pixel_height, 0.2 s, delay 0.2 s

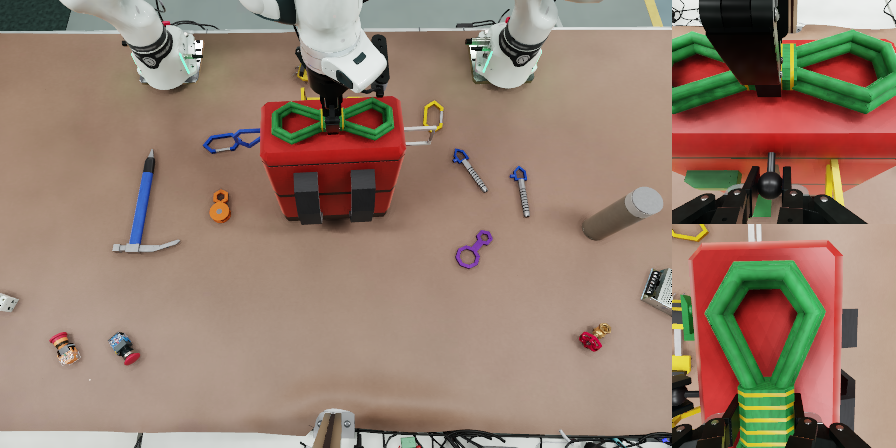R -18 664 452, 0 100 0, 4 0 -100, 45. L -24 700 549, 3 79 -62, -100 1 -4, 23. Camera 1039, -2 94 33, 100 2 0

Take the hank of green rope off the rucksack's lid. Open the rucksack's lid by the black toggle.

R320122427500500501460 L330090339500500500477
